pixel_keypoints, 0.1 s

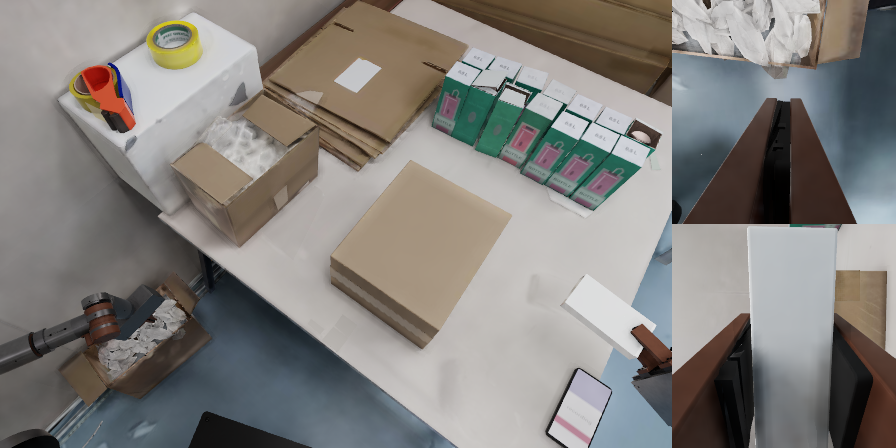R 517 194 717, -50 -76 42, -1 49 87, 22. L -533 269 1197, 1 34 94, 64 -73 25, 0. Camera 1678, 1 -49 -87

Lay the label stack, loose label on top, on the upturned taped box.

R826728513768639520761643494 L307620468332626471326635471
